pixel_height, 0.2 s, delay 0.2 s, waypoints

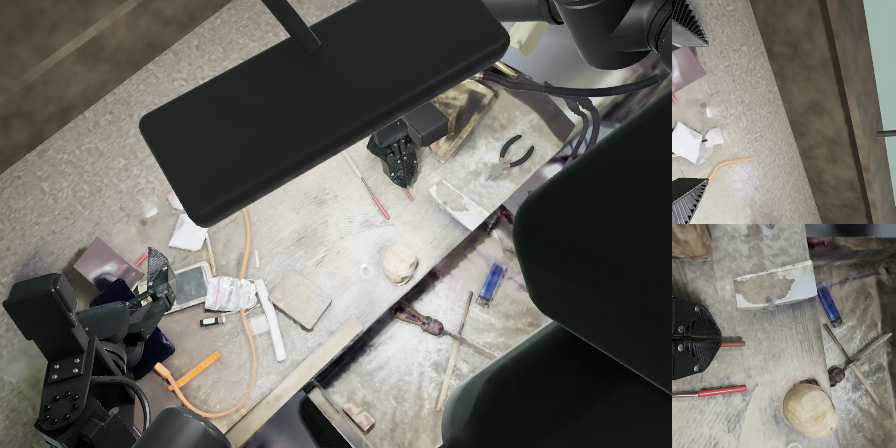R 107 879 319, 24 88 -41, -86 -1 -52, 4. L -275 659 140, -23 57 79, 96 1 28, 108. Camera 906, 0 96 27, 100 0 0

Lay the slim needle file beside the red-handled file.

R399181019500499499496
